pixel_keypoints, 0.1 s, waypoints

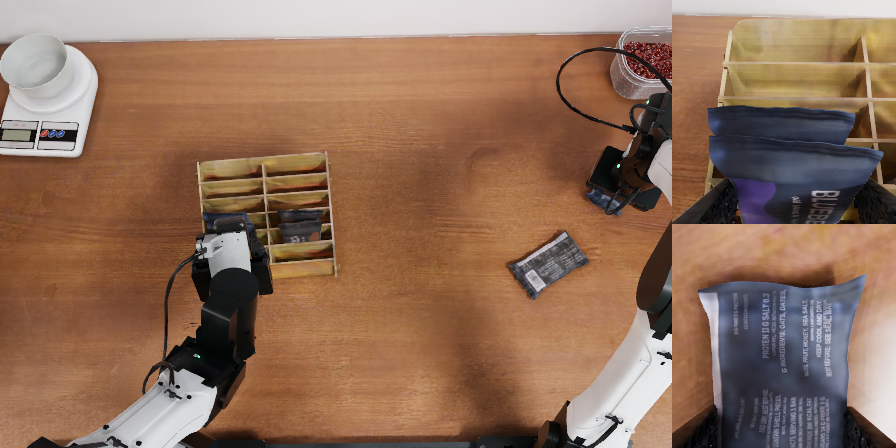R 466 -63 972, 16 10 98, 87 44 -19, 49. L -149 19 845, -10 -72 69, 99 -12 3, 50. Camera 901, -2 -37 -93

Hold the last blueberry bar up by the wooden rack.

R799424496756435496792458497 L397626507420526509378532508
